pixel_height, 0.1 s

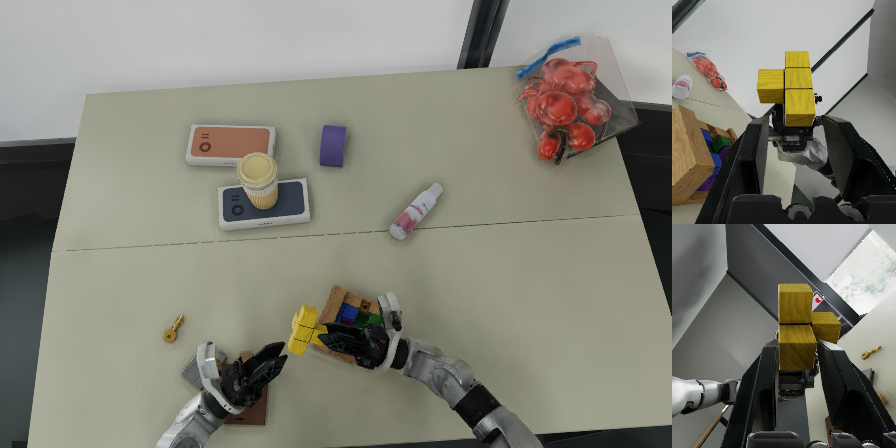R -33 876 231, -92 -36 18, -15 72 68, 24. L -105 888 205, 77 -35 54, 16 -71 -68, 36. Camera 1058, -2 90 43, 100 2 0

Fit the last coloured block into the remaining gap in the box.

R324334182500500500485 L283349173500501501500
